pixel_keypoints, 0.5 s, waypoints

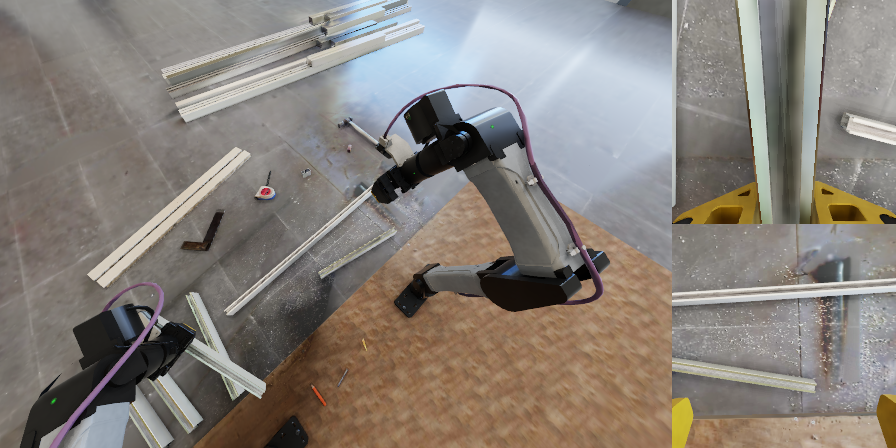R 146 -110 516, -29 10 95, 75 -59 29, 92. L -385 287 479, -28 29 91, 51 -76 40, 18. Camera 729, 0 -44 -90

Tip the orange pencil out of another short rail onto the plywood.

R586413501539458497568422503 L268694601319675568312685586
